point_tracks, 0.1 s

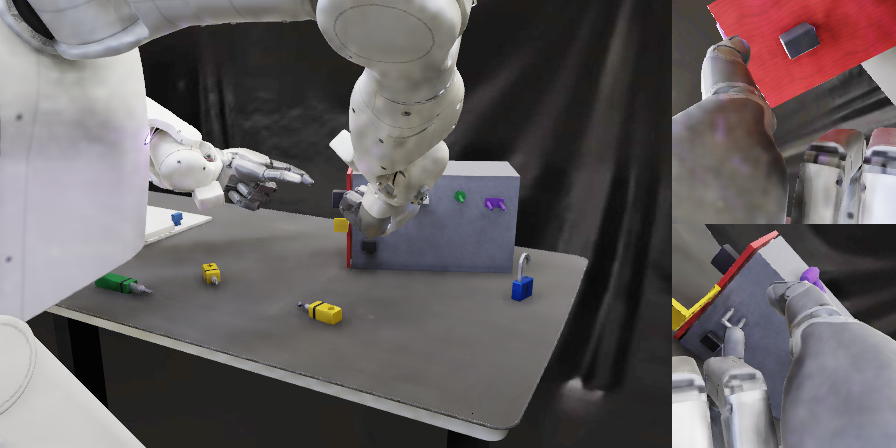R 51 -54 962, -35 -28 90, 0 -96 -30, 33, tips -45 -78 197, -41 -118 196, -23 -77 97, -3 -80 91, 15 -86 82. L -68 -65 1141, 88 44 -14, 15 2 99, 97, tips -57 47 199, -60 162 196, -20 77 100, 0 78 93, 19 82 85. Camera 397, 0 -96 -29
0: (404.4, 208.7, 0.855)
1: (369.1, 205.5, 0.970)
2: (369.7, 171.4, 0.955)
3: (-0.045, -0.078, 0.197)
4: (-0.041, -0.118, 0.196)
5: (-0.023, -0.077, 0.097)
6: (-0.003, -0.080, 0.091)
7: (0.015, -0.086, 0.082)
10: (241.0, 159.6, 1.158)
11: (305.0, 190.4, 1.199)
12: (291.3, 185.6, 1.083)
13: (-0.057, 0.047, 0.199)
14: (-0.060, 0.162, 0.196)
15: (-0.020, 0.077, 0.100)
16: (0.000, 0.078, 0.093)
17: (0.019, 0.082, 0.085)

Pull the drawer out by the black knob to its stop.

0: (404.2, 208.6, 0.855)
1: (368.9, 206.3, 0.971)
2: (369.5, 170.4, 0.954)
10: (261.5, 150.3, 1.136)
11: (323.2, 184.4, 1.185)
12: (310.0, 189.9, 1.071)
